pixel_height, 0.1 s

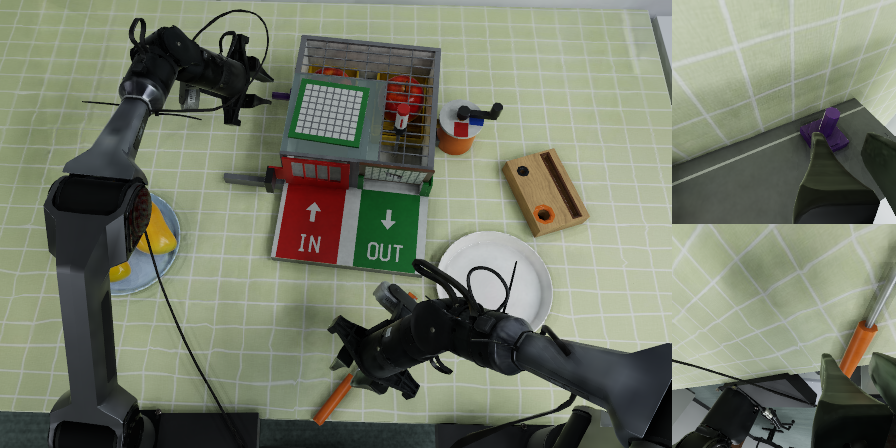R 16 790 102, -49 87 -11, 74 34 -59, 30. L -127 776 572, 51 80 31, 11 -42 90, 32. Camera 850, 0 92 38, 100 0 0

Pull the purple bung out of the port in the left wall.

R348356082510486503500 L263091073500500500501
